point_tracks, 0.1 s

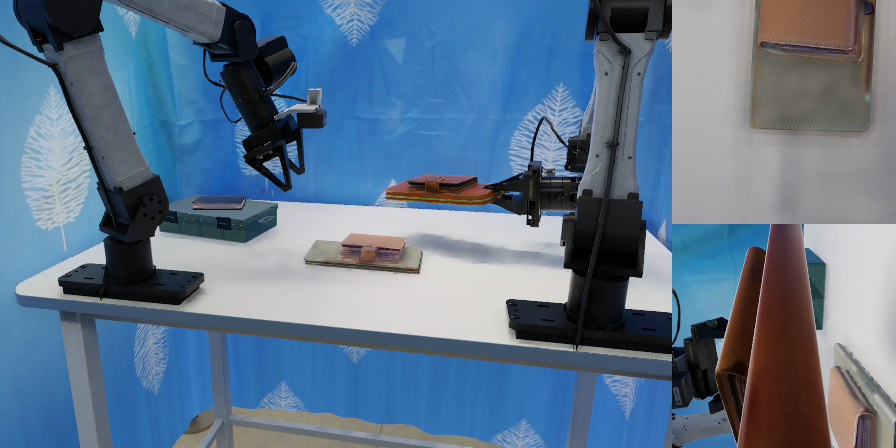R 259 -54 947, -93 -4 38, 7 96 26, 13. L -73 -83 916, 45 86 25, -15 36 -92, 97. Camera 320, 0 -96 -28
0: (561.5, 194.0, 0.902)
1: (486.3, 183.3, 0.943)
2: (486.3, 202.3, 0.952)
10: (257.0, 108.4, 0.885)
11: (283.6, 184.1, 0.862)
12: (299.7, 164.9, 0.970)

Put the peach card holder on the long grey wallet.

0: (529.4, 197.0, 0.903)
1: (454.6, 193.2, 0.926)
2: (454.8, 204.7, 0.931)
10: (223.7, 98.1, 0.888)
11: (248.9, 173.3, 0.864)
12: (274.5, 152.7, 0.969)
